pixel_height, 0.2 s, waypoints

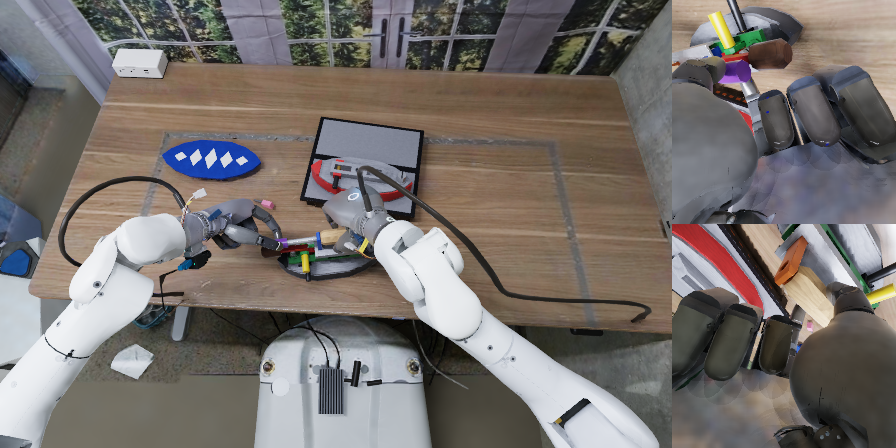R -8 711 306, -2 100 0, 12 1 -99, 25, tips -66 -147 226, -65 -183 227, -31 -144 132, -12 -150 119, 3 -158 114. L -123 714 293, 64 68 -36, -21 61 77, 16, tips -63 151 219, -63 177 220, -29 146 128, -12 151 120, 5 160 111. Camera 855, -1 91 42, 100 2 0

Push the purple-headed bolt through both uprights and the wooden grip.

R339236143499501500475r500500500 L279242142500500500484t500500500r500500500
